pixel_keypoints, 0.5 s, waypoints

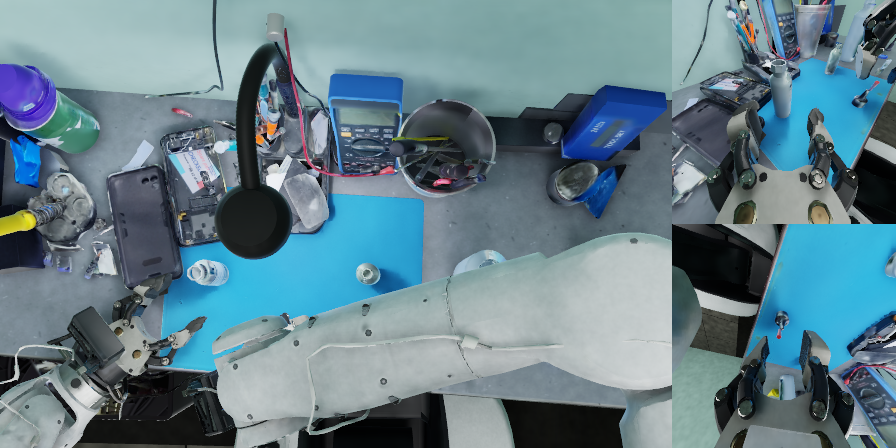R -48 165 813, 6 11 99, -37 -92 12, 44. L -206 103 845, 75 -65 12, 66 74 -12, 62. Camera 890, -6 -11 -99

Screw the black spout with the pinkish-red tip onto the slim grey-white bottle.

R451703499471721500456657499 L280702500368643501330579500
